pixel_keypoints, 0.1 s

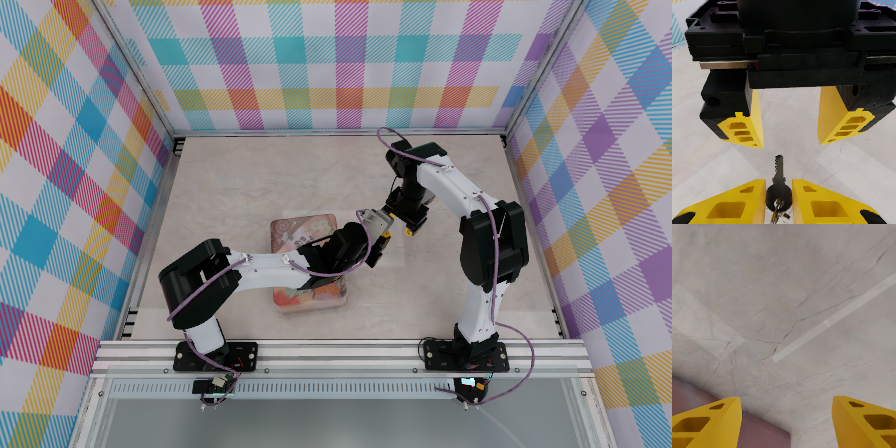R 168 2 958, -7 57 82, 75 57 -34, 47. L 115 19 911, 65 -36 66, 71 61 -36, 13. Camera 959, -1 -50 -87

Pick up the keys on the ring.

R576463485551488489573508502 L502553474533529491527522485
